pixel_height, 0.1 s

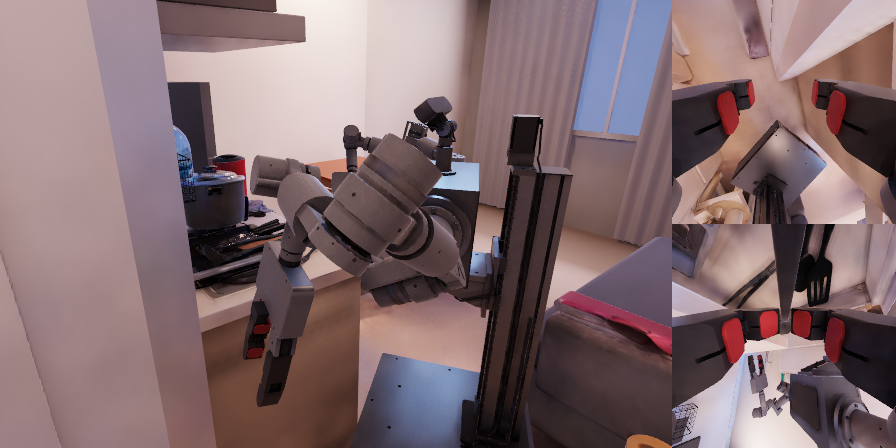R 75 580 1466, 2 66 -75, 100 1 4, 2. L -165 603 708, -27 96 7, -35 -17 92, 106. Base. Head -13 40. Camera 753, 0 34 94, 100 0 0

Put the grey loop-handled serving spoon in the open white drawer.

R356244135500500499498 E500500
